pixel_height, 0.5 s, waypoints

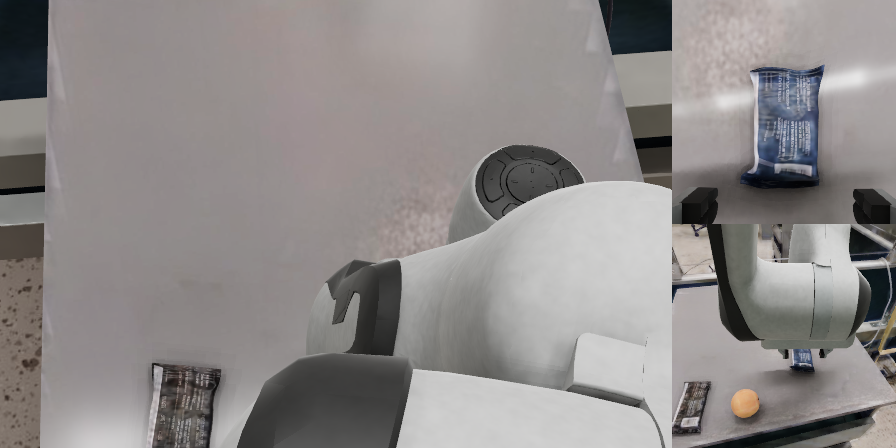R 124 845 277, 1 100 0, 100 -1 -9, 77. Camera 908, 0 91 41, 100 0 0

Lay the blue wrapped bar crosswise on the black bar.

R478318034500501501501
